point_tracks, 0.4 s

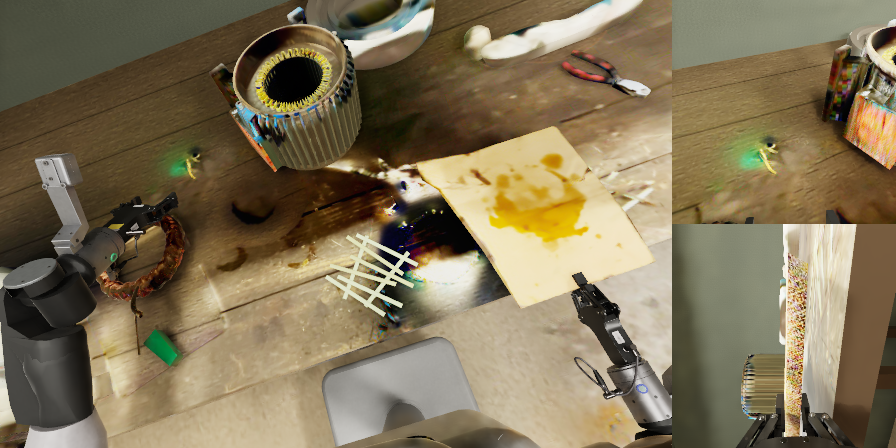R 417 99 623, -30 -86 41, 16 38 91, 13. L -355 -46 700, 10 -52 85, 99 -6 -15, 70. Camera 719, -16 -37 -91
0: (621.0, 351.2, 0.573)
1: (581.9, 279.0, 0.608)
2: (573.4, 283.5, 0.638)
10: (115.2, 233.9, 0.599)
11: (174.8, 198.6, 0.694)
12: (132.5, 201.8, 0.707)

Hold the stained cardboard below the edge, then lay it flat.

0: (622.0, 351.0, 0.571)
1: (581.1, 279.4, 0.611)
2: (575.8, 282.1, 0.629)
